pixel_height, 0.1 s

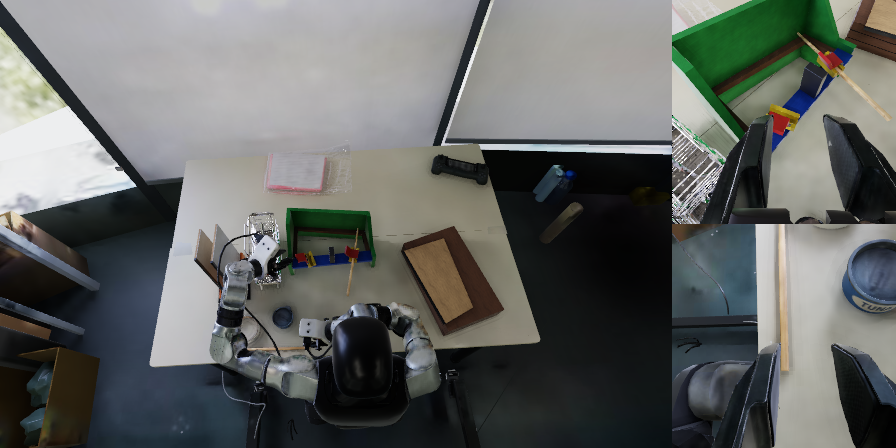R -107 1109 232, -70 71 0, 2 3 100, 29. L -155 943 425, 63 53 56, 69 -7 -72, 31. Camera 1175, -2 87 49, 100 2 0

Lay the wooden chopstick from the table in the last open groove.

R305342061503498499501 L281252242505493503501
